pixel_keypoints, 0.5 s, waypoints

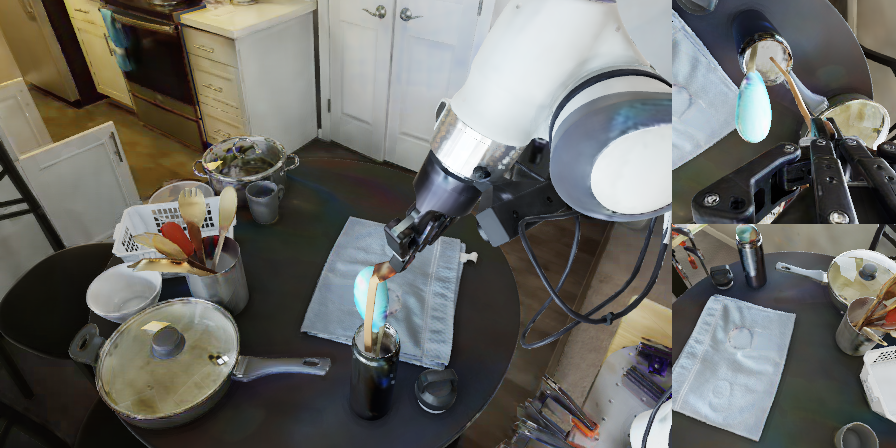R 85 49 579, -31 71 63, -73 25 -64, 5. Camera 832, -1 -76 -65

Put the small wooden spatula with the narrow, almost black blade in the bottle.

R602562634566633615558641622
